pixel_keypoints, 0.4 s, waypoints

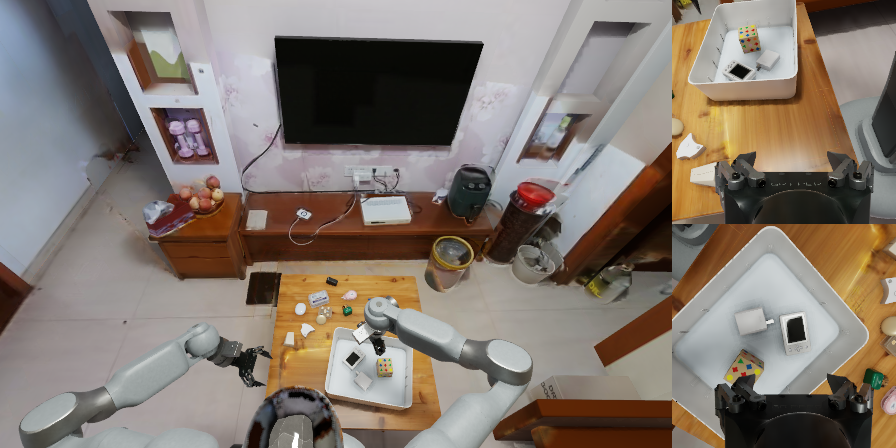R 122 446 1229, -4 59 81, -59 -67 46, 86. L -236 518 1153, 56 57 60, -15 79 -60, 87. Camera 1394, 2 -68 -74

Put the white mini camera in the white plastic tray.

done
